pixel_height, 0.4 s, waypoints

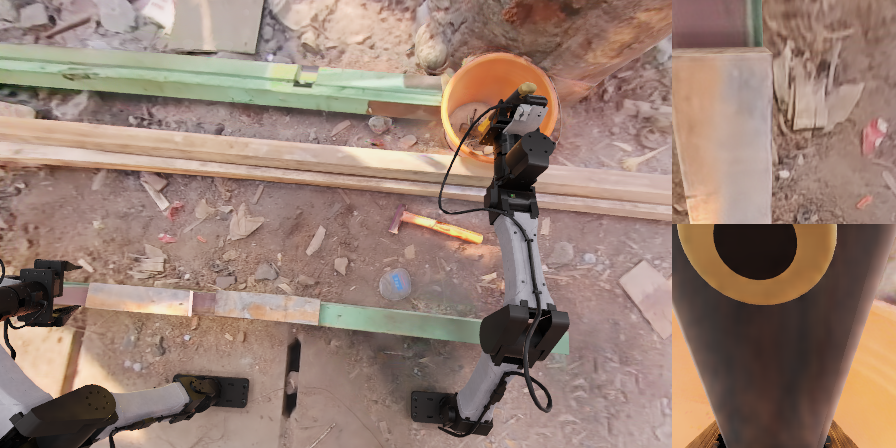R 364 671 398, 14 17 98, 99 0 -15, 27. L -595 709 -1, 2 98 18, 6 -18 98, 86. Camera 914, -3 98 19, 100 3 0

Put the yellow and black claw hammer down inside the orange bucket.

R509111253500500501540 L074287204500500500501
